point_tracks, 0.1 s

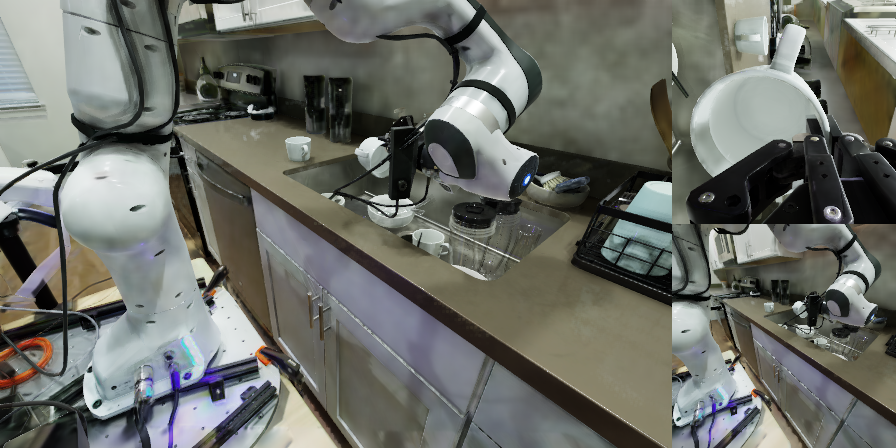R 113 -196 711, -47 -38 80, -4 -90 -44, 8. Camera 337, -1 -87 -49
0: (419.0, 150.4, 0.616)
1: (383.6, 147.1, 0.718)
2: (384.0, 135.3, 0.705)

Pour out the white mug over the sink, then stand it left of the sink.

0: (417.3, 138.9, 0.612)
1: (382.7, 144.4, 0.719)
2: (382.1, 135.7, 0.713)
